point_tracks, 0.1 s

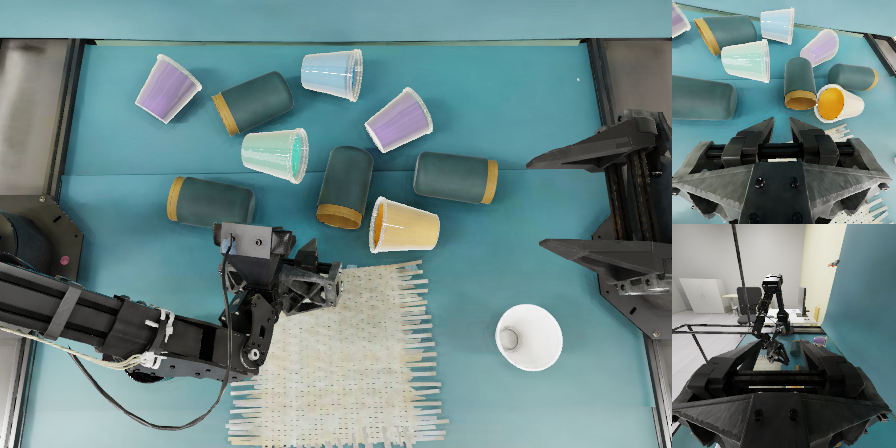R 181 -18 395, -100 -2 -5, 0 -97 26, 64. L -47 23 648, 27 -57 78, 96 10 -26, 25. Camera 677, 0 -28 -96
0: (687.7, 205.0, 0.401)
1: (557.0, 251.7, 0.384)
2: (545.3, 156.0, 0.406)
10: (269.1, 301.4, 0.554)
11: (317.4, 242.8, 0.642)
12: (286.6, 239.3, 0.654)

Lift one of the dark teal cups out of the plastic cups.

0: (687.6, 205.0, 0.402)
1: (557.0, 251.4, 0.384)
2: (545.3, 155.8, 0.406)
10: (270.7, 299.0, 0.545)
11: (320.9, 240.0, 0.632)
12: (290.0, 236.6, 0.644)
